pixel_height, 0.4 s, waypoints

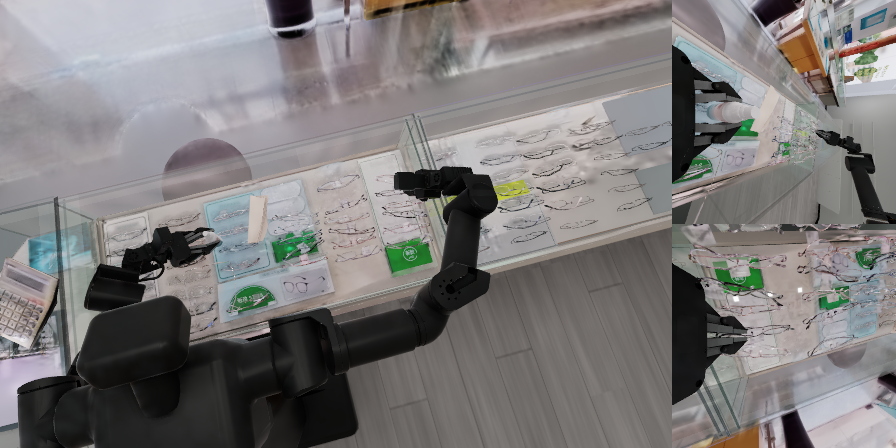R 211 1118 390, -36 91 20, -2 -23 97, 6. L -362 1093 232, 76 50 41, 48 0 -88, 31. Camera 1155, -1 97 24, 100 1 0

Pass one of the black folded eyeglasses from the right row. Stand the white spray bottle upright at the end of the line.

R413186081500500499494 L209237082501500500489
